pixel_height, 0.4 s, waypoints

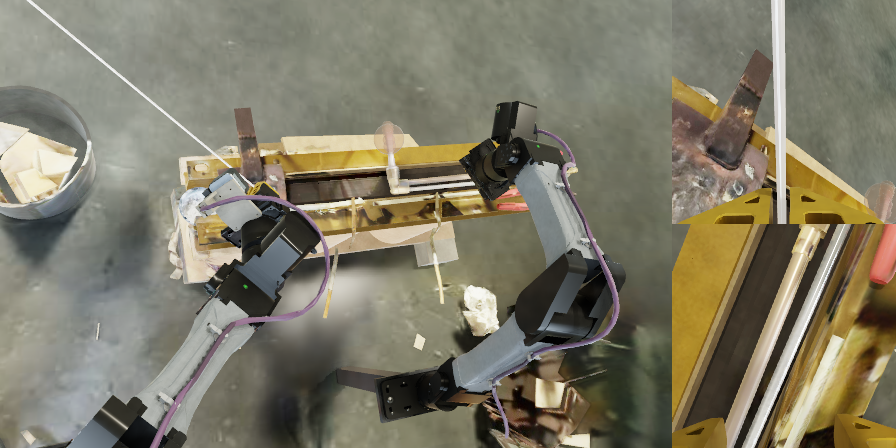R 600 886 332, 32 93 19, 57 -2 -82, 38. L 139 815 236, 2 53 85, 63 -66 40, 2. Camera 973, 31 93 22, 95 -32 0

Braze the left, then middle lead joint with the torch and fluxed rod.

R509167086503542496501 L257191158500500500498
